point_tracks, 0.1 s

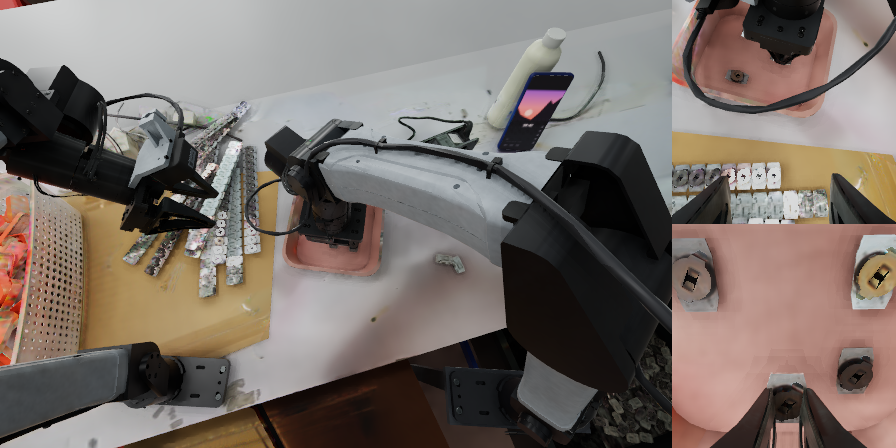R -3 26 552, 3 41 91, 99 12 -8, 15. L -185 -25 427, 72 27 63, 12 85 -51, 49. Camera 554, -2 -39 -92
0: (331.6, 208.4, 0.442)
1: (324.9, 236.8, 0.553)
2: (343.6, 239.2, 0.550)
10: (103.9, 174.3, 0.351)
11: (203.7, 227.1, 0.409)
12: (208.5, 187.0, 0.445)

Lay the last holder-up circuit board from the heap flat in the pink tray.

0: (331.5, 209.2, 0.449)
1: (326.1, 236.9, 0.560)
2: (341.3, 238.8, 0.558)
10: (103.9, 174.3, 0.351)
11: (203.7, 227.5, 0.409)
12: (208.6, 186.8, 0.445)
